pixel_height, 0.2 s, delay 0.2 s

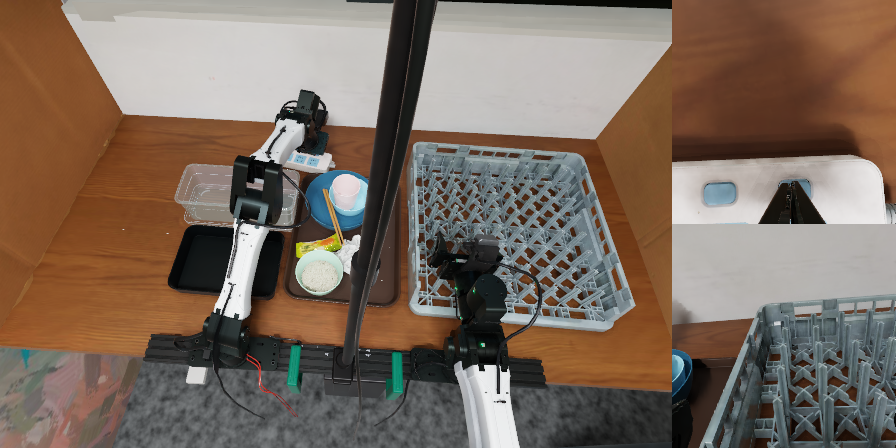R 287 722 415, 4 7 100, 99 10 -4, 93. L -54 844 805, 17 85 50, 95 0 -32, 0. Camera 903, 1 85 53, 100 -1 0

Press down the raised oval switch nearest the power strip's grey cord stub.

R461239181 L316154037496500501500
